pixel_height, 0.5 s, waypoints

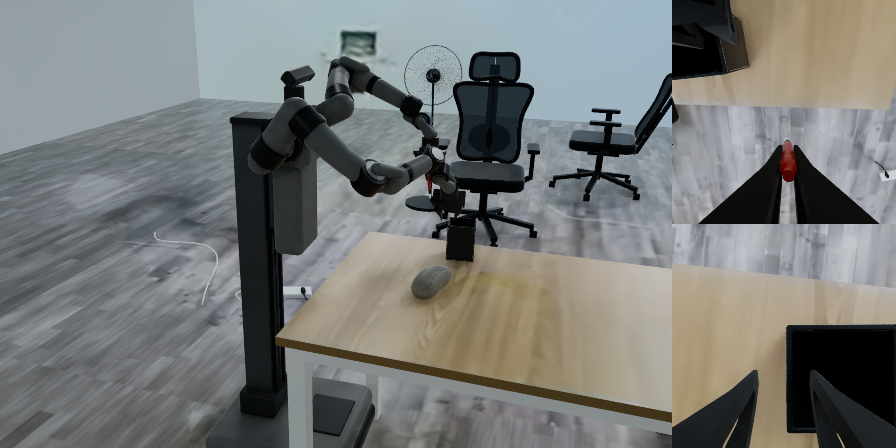R 365 694 1970, 10 89 44, 97 0 -23, 39. L 313 593 2083, -1 99 -11, -95 3 33, 8. Base. Camera 830, 0 34 94, 100 0 0

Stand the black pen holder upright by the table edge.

R448225103501499500498 L429177237500500500495 B500500500
